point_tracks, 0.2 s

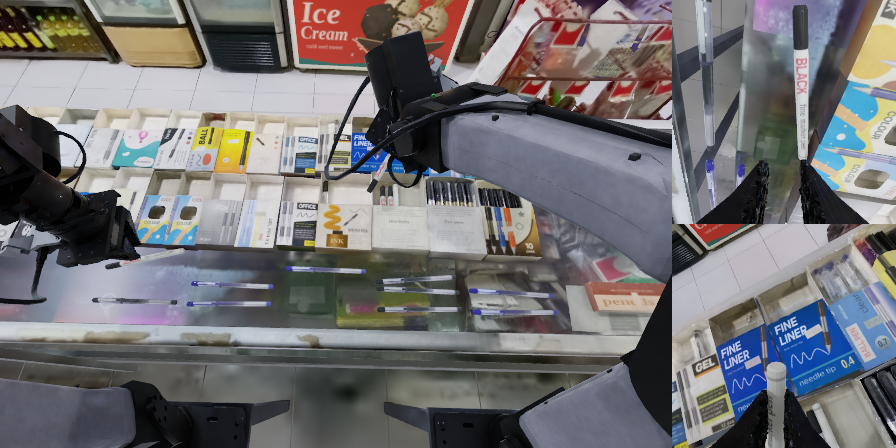R 110 -146 554, 12 -24 96, 86 50 1, 11. L -322 40 521, 11 44 89, -16 -88 46, 21. Camera 558, 0 -45 -89
0: (408.1, 135.4, 0.439)
1: (393.8, 131.9, 0.554)
2: (410.0, 141.4, 0.554)
10: (67.7, 213.7, 0.415)
11: (132.8, 237.8, 0.531)
12: (129.6, 261.8, 0.512)

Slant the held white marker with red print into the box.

0: (413.3, 130.9, 0.441)
1: (399.7, 131.9, 0.558)
2: (411.2, 136.0, 0.557)
10: (53.6, 225.5, 0.421)
11: (118.4, 242.8, 0.539)
12: (116.8, 267.2, 0.523)
